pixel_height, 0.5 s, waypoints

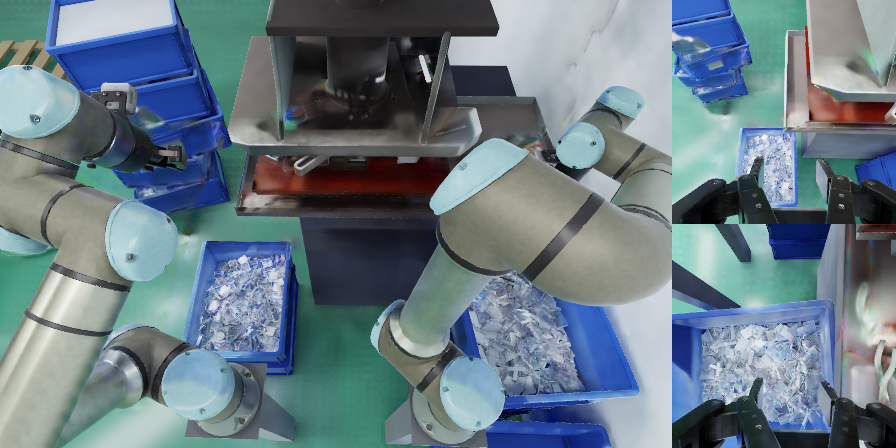R 496 795 549, -13 99 -8, 0 8 100, 54. L -327 528 465, 0 87 49, 100 0 -1, 52. Camera 837, -1 85 53, 100 2 0

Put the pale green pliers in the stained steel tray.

done
